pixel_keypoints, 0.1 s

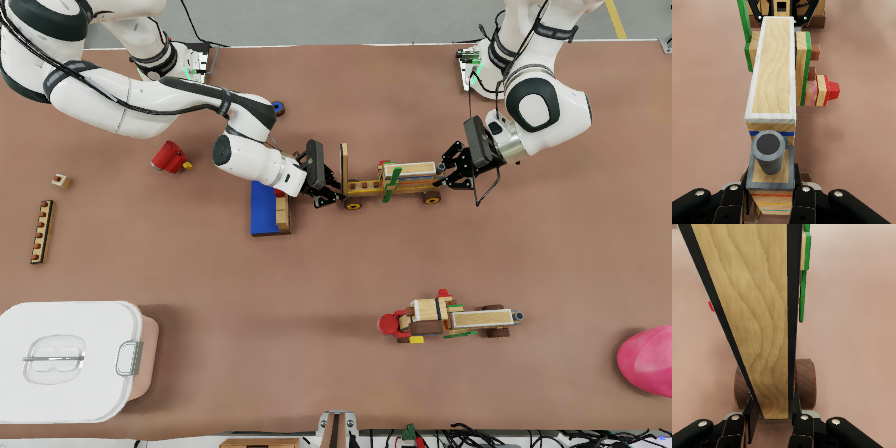R 12 -91 975, 74 19 65, 7 93 -35, 31. L 271 -124 938, -69 31 65, -8 -93 36, 32. Camera 933, -2 -35 -94

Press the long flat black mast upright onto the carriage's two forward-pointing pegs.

R471434500504447494505456506 L642402500599427494601436506
